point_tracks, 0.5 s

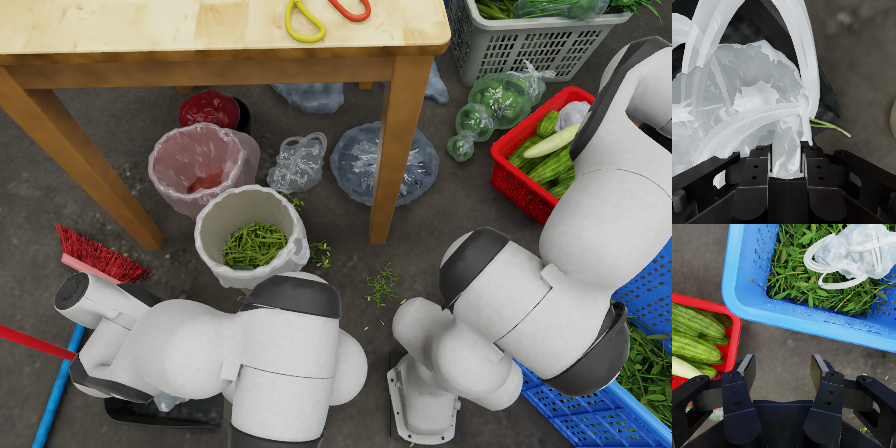R 568 -97 827, 1 48 88, -60 70 -38, 49. L -397 268 978, 15 48 87, 55 -77 33, 19. Camera 1146, 0 -48 -88
0: (660.6, 135.7, 0.722)
1: (625.5, 164.4, 0.840)
2: (613.6, 187.3, 0.814)
10: (140.0, 323.7, 0.874)
11: (173.9, 330.3, 0.984)
12: (162.6, 344.5, 0.971)

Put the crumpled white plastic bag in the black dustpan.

0: (660.6, 135.7, 0.722)
1: (625.5, 164.4, 0.840)
2: (613.7, 187.2, 0.814)
10: (152.4, 335.1, 0.930)
11: (181.0, 343.9, 1.036)
12: (175.8, 351.0, 1.029)
